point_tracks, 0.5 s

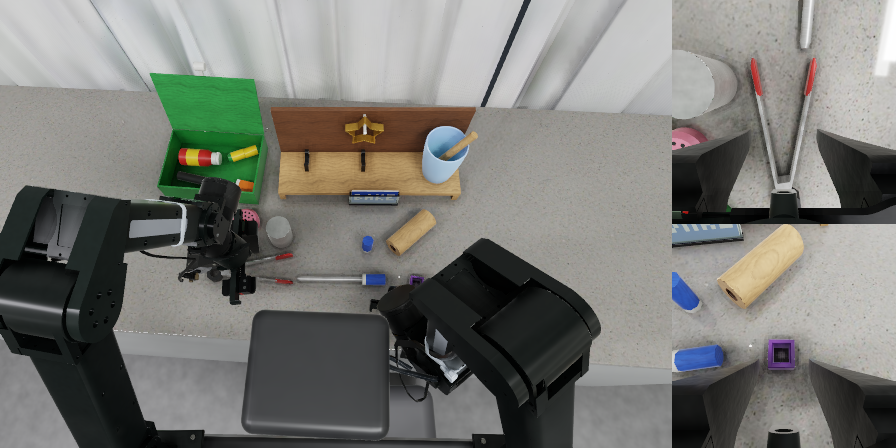R 153 123 791, 13 -30 95, 99 14 -9, 44. L -154 81 812, 23 36 90, 4 93 -38, 60. Camera 814, -2 -37 -93
0: (422.8, 324.0, 0.678)
1: (401.3, 287.7, 0.794)
2: (436.0, 293.0, 0.788)
10: (225.7, 247.2, 0.703)
11: (254.5, 287.2, 0.797)
12: (255.8, 246.6, 0.827)

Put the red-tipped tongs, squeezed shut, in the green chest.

0: (422.1, 316.6, 0.698)
1: (400.9, 282.2, 0.815)
2: (434.7, 287.4, 0.809)
10: (230.5, 250.5, 0.719)
11: (258.5, 278.9, 0.821)
12: (259.1, 259.0, 0.835)
